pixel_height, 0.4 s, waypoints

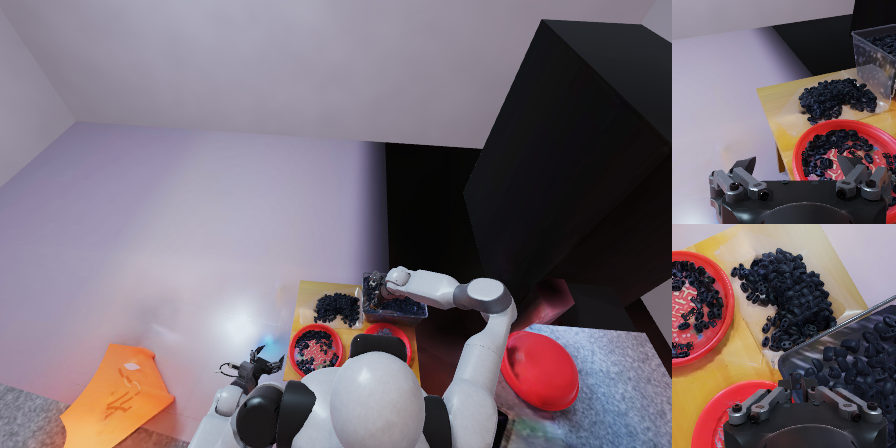R 189 1294 630, -23 97 13, 50 0 87, 12. L -216 1284 432, 31 59 74, 92 0 -38, 90. Camera 1483, 2 76 65, 100 -2 0

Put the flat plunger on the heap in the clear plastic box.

R384298179500517500488
